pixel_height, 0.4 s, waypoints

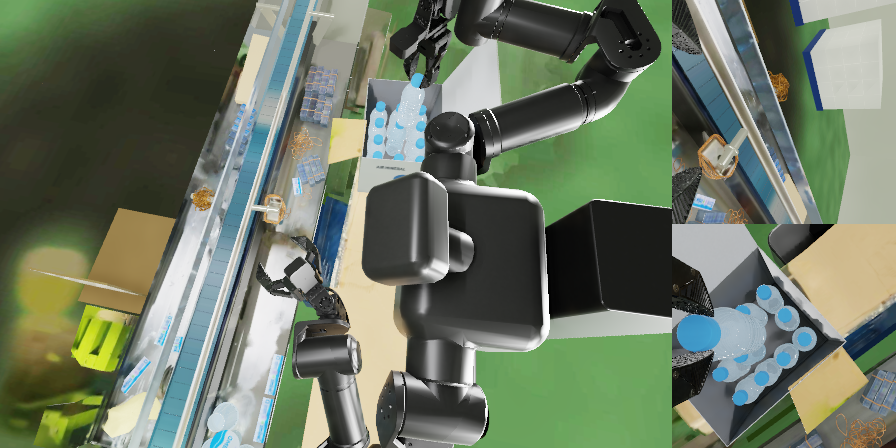R 218 767 682, 0 100 0, -67 1 74, 32. L -162 867 249, -61 38 69, 75 0 67, 95. Camera 1242, 0 94 34, 100 0 0

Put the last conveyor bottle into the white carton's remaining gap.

R414091439500500500468 L272247375500500500499
